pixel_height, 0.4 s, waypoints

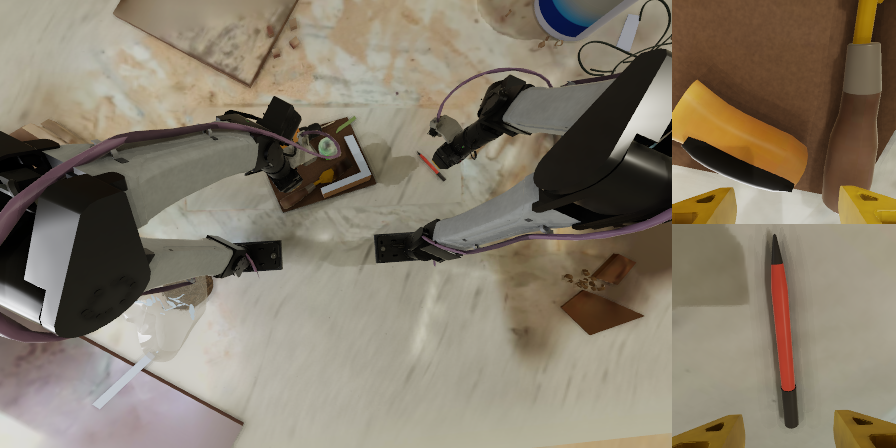R 352 587 234, 2 100 3, 75 -3 66, 36. L -118 560 163, 4 100 6, 60 3 -80, 42. Camera 674, 4 100 4, 100 -4 0

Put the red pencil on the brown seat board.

R444157085496496502500 L223170154493505505499
